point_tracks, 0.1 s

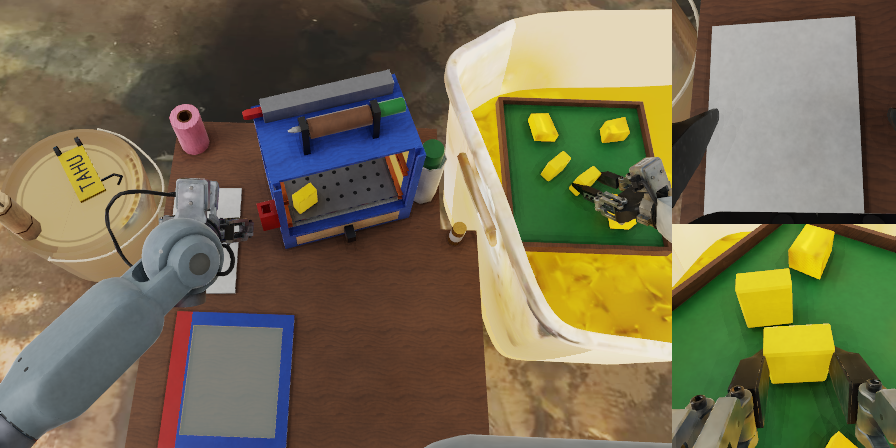R 431 -75 1021, -47 -37 80, 82 -53 23, 36. L -213 -5 1013, -9 -15 98, 99 3 10, 101. Camera 969, 0 -40 -92
0: (647.1, 205.0, 0.925)
1: (573.5, 189.2, 1.015)
2: (596.7, 172.6, 1.028)
10: (202.5, 232.4, 0.895)
11: (247.3, 222.2, 1.019)
12: (175.5, 219.8, 1.007)

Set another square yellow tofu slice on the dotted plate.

0: (650.1, 203.3, 0.917)
1: (576.1, 187.2, 1.007)
2: (598.6, 171.1, 1.019)
10: (202.4, 232.6, 0.895)
11: (247.2, 222.4, 1.019)
12: (175.3, 219.9, 1.007)
